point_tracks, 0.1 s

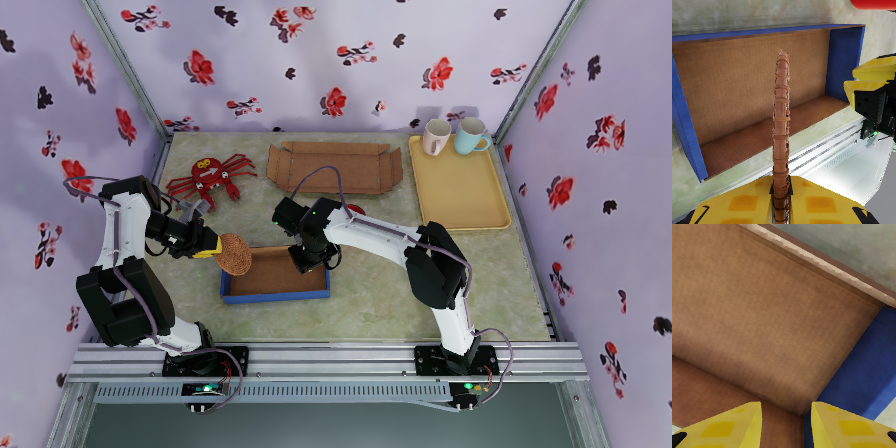R -67 103 941, -16 48 86, 85 -39 37, 25. L -280 59 862, 65 38 66, 76 -36 -54, 6. Camera 949, 1 -51 -86
0: (314.7, 244.1, 0.837)
1: (301.9, 268.2, 0.933)
2: (317.3, 260.7, 0.949)
10: (166.9, 230.4, 0.783)
11: (219.1, 247.7, 0.855)
12: (212.6, 251.3, 0.869)

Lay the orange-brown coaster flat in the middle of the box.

0: (320.1, 235.3, 0.814)
1: (306.9, 258.7, 0.914)
2: (324.5, 253.2, 0.926)
10: (185.0, 234.5, 0.786)
11: (236.2, 249.2, 0.858)
12: (231.3, 252.2, 0.870)
